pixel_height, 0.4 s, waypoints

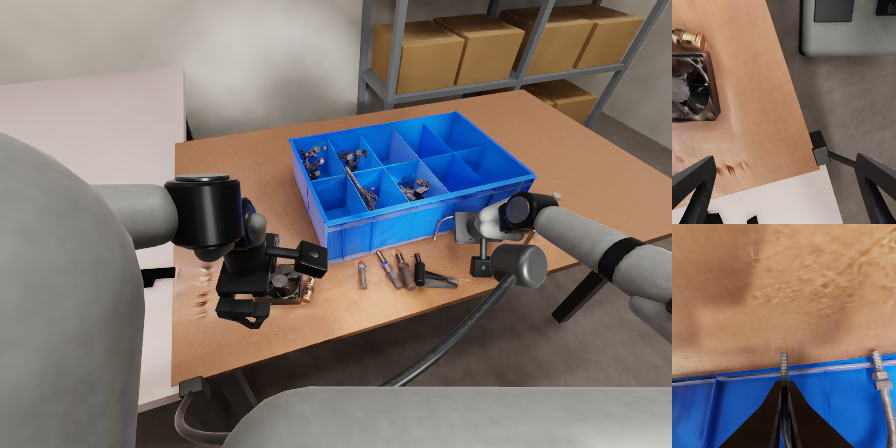R 319 595 553, 2 83 56, -100 1 2, 5. L -117 450 279, 1 100 -3, 1 -3 -100, 89. Base. Camera 634, 1 72 70, 100 -1 0

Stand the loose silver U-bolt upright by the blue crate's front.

R462235031500500501495 L258297184500500500501
